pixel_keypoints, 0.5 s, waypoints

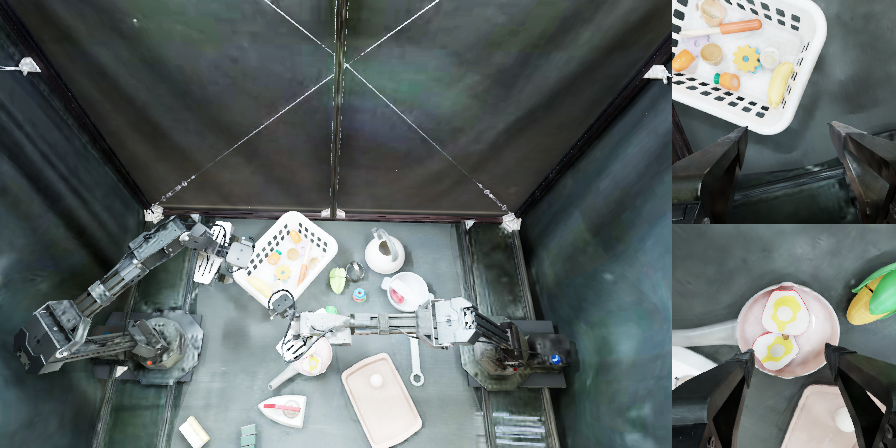R -80 317 1120, -8 42 90, 75 -57 33, 52. L -257 105 1059, 31 42 85, -26 90 -35, 62. Camera 1247, 3 -45 -89

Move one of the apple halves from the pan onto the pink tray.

R471672525460698523483669523 L372536500393585500404541500
